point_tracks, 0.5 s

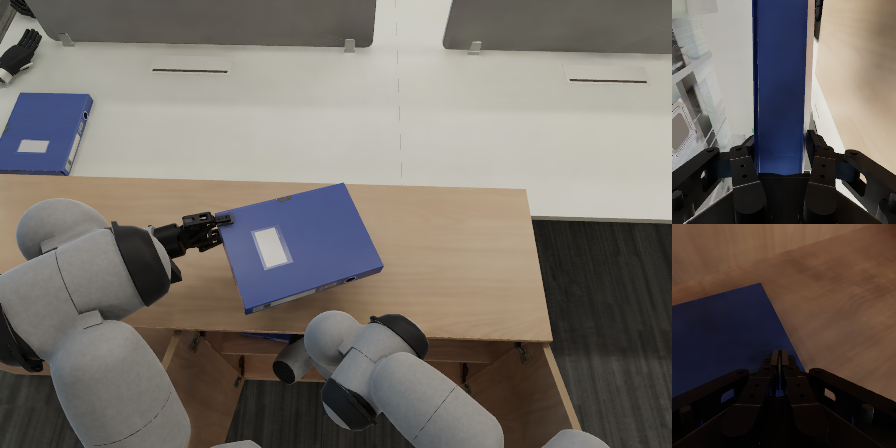R -5 294 1468, 39 -24 89, 85 46 -25, 1. L -240 3 1050, 95 -28 15, 0 46 89, 40. Camera 1504, 0 -46 -89
0: (318.1, 335.5, 1.361)
1: (331.4, 316.5, 1.471)
2: (337.2, 320.0, 1.465)
10: (175.2, 240.5, 1.033)
11: (231.5, 231.2, 1.077)
12: (226.0, 218.8, 1.024)

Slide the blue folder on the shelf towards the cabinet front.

0: (321.2, 339.6, 1.356)
1: (331.5, 322.0, 1.470)
2: (337.2, 325.0, 1.466)
10: (175.3, 240.4, 1.033)
11: (229.8, 227.1, 1.059)
12: (228.0, 223.0, 1.042)
